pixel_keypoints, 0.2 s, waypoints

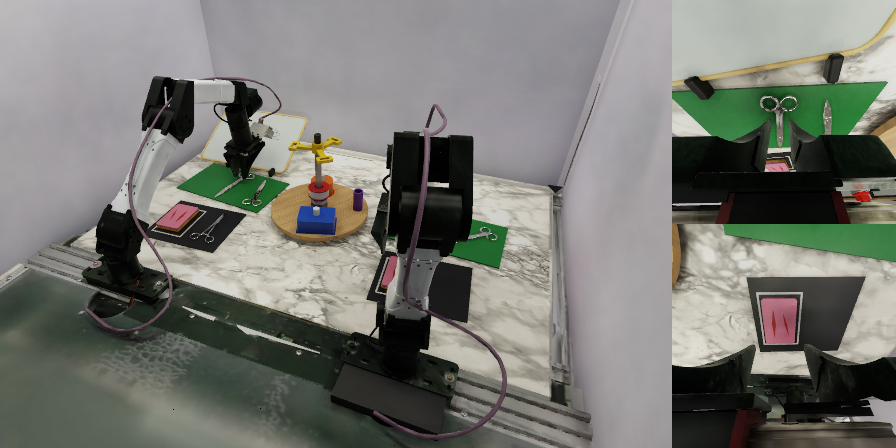R 143 54 906, 10 59 80, 95 19 -25, 81. L -286 -156 1292, 6 73 68, 87 30 -39, 31. Camera 673, 0 -80 -59

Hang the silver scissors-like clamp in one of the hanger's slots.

R569487500543531501592546499 L398380507411435506401430503
